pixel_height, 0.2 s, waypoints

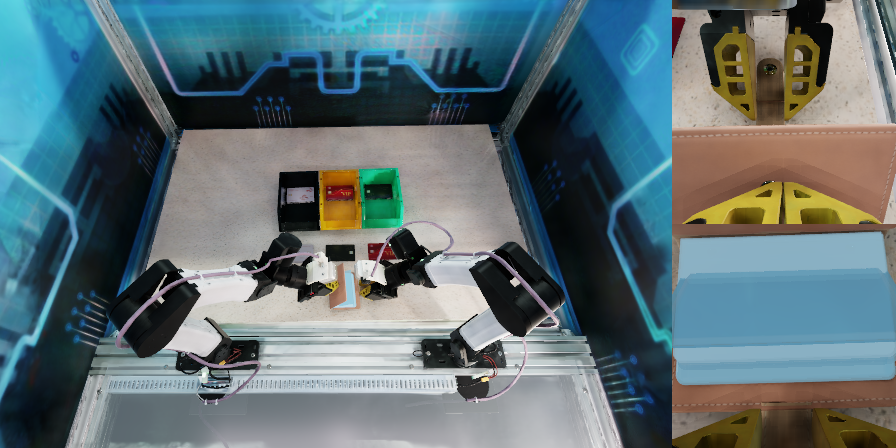R 63 929 337, -73 68 -6, -6 2 100, 20. L -16 879 326, 84 54 0, 2 -4 -100, 0. Camera 942, -1 86 50, 100 1 0

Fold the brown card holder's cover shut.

R364288014501500497493 L337283059503495500500
